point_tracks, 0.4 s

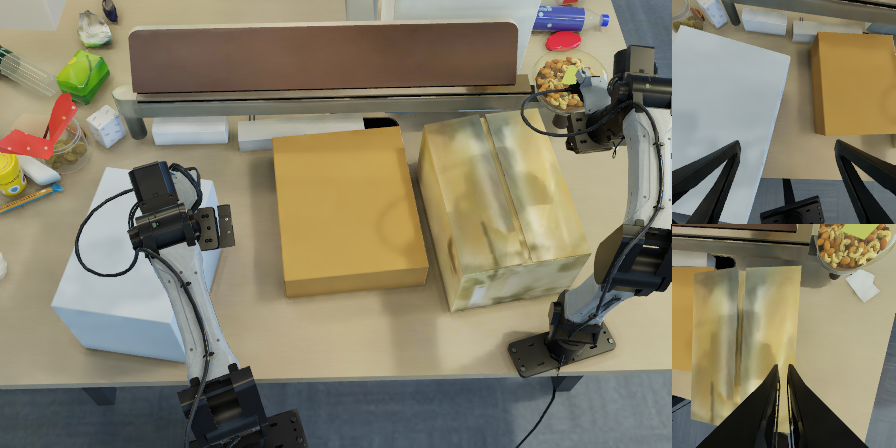R 429 -146 1270, -20 16 97, 97 -12 22, 12. L -234 11 1176, 3 -1 100, 99 -14 -3, 98. Camera 1276, 0 -52 -85
0: (612.2, 122.9, 1.154)
1: (566.0, 143.8, 1.267)
2: (581.6, 142.1, 1.274)
10: (177.8, 232.1, 1.056)
11: (230.7, 225.8, 1.174)
12: (161.1, 235.6, 1.177)

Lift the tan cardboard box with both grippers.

0: (632.5, 133.5, 1.207)
1: (576.1, 152.9, 1.308)
2: (584.0, 153.4, 1.317)
10: (225.5, 225.3, 1.117)
11: (292.3, 222.1, 1.205)
12: (232.8, 211.0, 1.249)
